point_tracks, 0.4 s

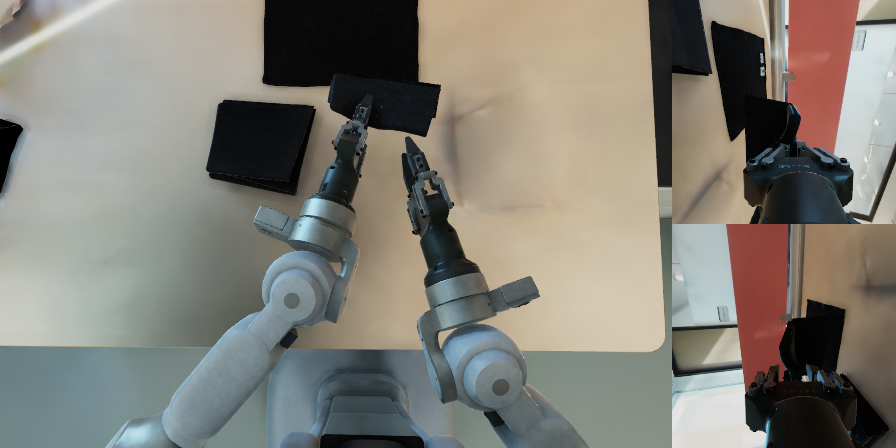R 101 -100 606, -24 -91 34, 4 34 94, 43. L 47 -182 642, 30 -90 32, -3 -34 -94, 11. Camera 826, -3 -12 -99
0: (435.8, 230.8, 0.565)
1: (411.5, 140.1, 0.577)
2: (406.1, 162.7, 0.636)
10: (344.0, 170.3, 0.604)
11: (368.4, 93.7, 0.627)
12: (367.6, 106.4, 0.656)

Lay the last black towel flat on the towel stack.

0: (475.1, 235.1, 0.560)
1: (451.9, 141.5, 0.568)
2: (441.5, 166.6, 0.634)
10: (310.4, 157.4, 0.613)
11: (334.2, 85.6, 0.645)
12: (334.6, 94.3, 0.664)
